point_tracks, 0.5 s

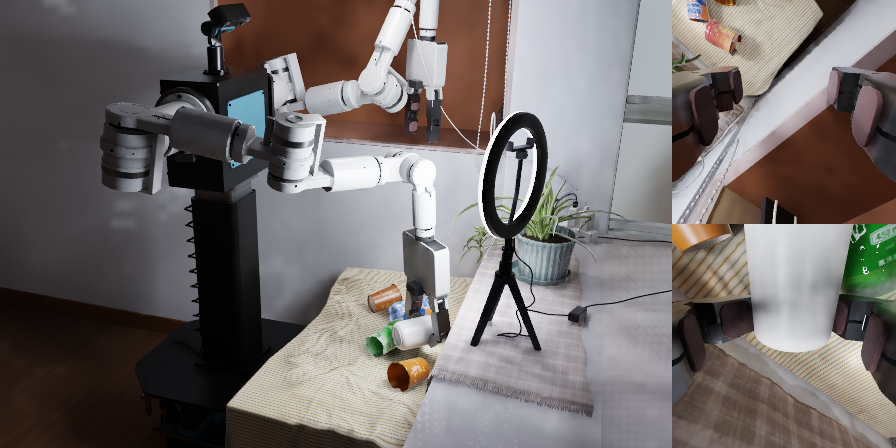R 233 293 1794, 7 92 39, -37 -34 86, 52. L 261 -275 2172, -2 94 34, -43 -32 85, 102. Camera 943, 0 -94 -34
0: (426.7, 298.0, 1.747)
1: (434.9, 346.4, 1.763)
2: (421.0, 332.8, 1.825)
10: (423.5, 95.3, 2.131)
11: (410.8, 130.5, 2.224)
12: (431.8, 138.7, 2.120)

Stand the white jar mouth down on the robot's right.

0: (423.1, 294.8, 1.697)
1: (424.4, 335.6, 1.756)
2: (414.1, 322.0, 1.790)
